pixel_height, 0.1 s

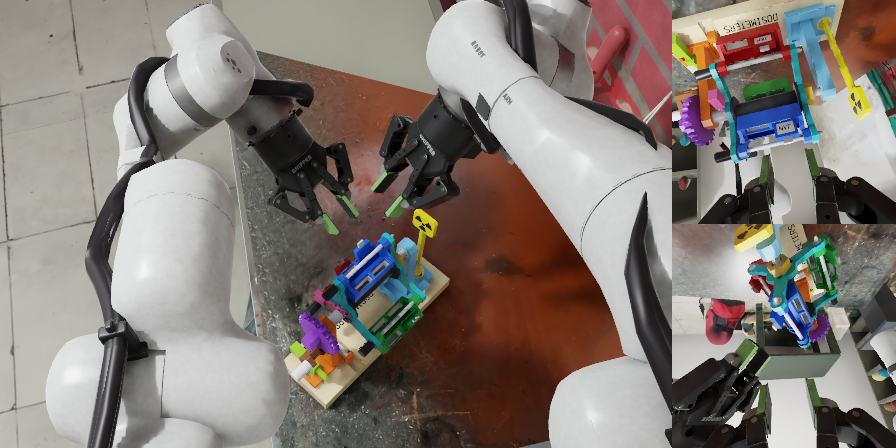R 70 872 564, -52 81 -25, 43 0 -90, 37. L 6 952 580, 58 65 -50, 71 -10 69, 34. Camera 1208, 0 86 51, 100 0 0

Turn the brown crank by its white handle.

R389198336500500500501 L337229261515503489501
